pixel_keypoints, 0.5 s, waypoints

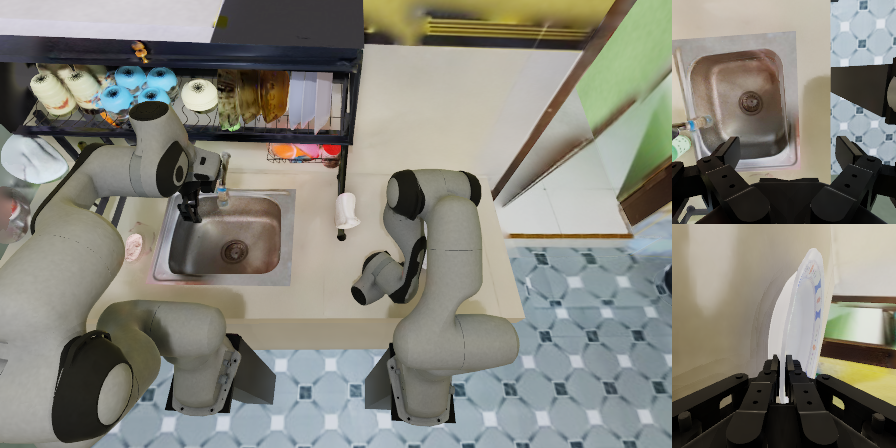R 302 142 1377, 70 -27 66, 35 -68 -65, 5. L -353 -49 958, -2 49 87, -5 87 -49, 85. Camera 1312, 2 -49 -87

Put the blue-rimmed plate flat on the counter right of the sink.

R561574499576564507583550491
